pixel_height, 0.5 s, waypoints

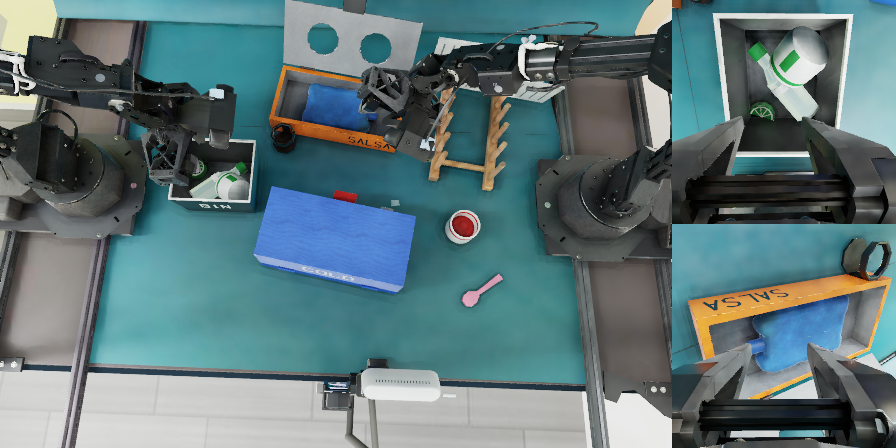R 79 751 411, -49 87 10, -85 -50 17, 47. L -219 705 312, 20 98 1, -4 2 -100, 47. Camera 836, 1 96 26, 100 -1 0

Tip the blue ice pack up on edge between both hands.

R375115086500500500501 L237118148523571486501
